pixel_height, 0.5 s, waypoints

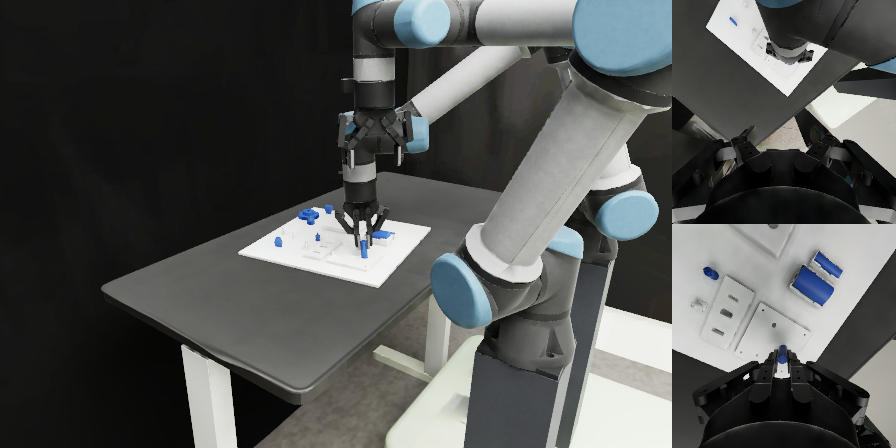R 65 469 1086, 8 100 -1, 100 -8 5, 14. L 74 239 931, 3 100 -3, 98 -2 22, 85. Camera 527, 0 37 93, 100 0 0

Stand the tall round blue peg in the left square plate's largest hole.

R365241057502500508486
